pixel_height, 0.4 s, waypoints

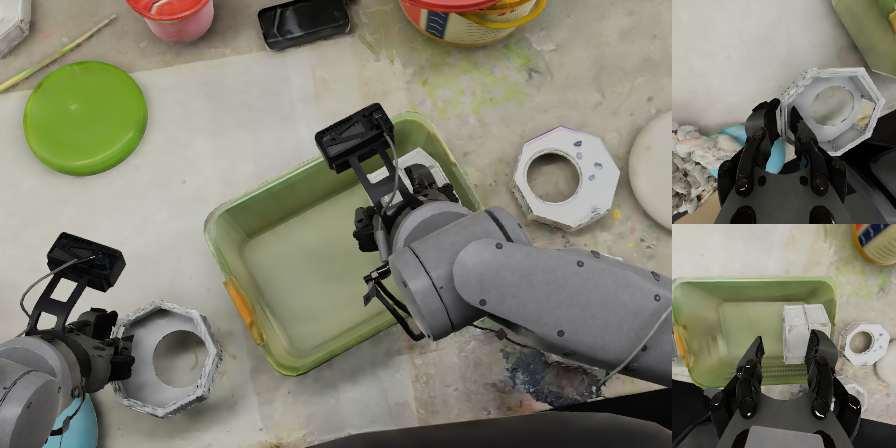R 56 882 250, -19 86 48, 88 -7 47, 59. L -237 950 113, 19 93 32, 95 -8 -31, 12. Camera 1027, 0 97 25, 100 0 0

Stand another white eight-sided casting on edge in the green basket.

R388167220495513539503 L142269178504483462488
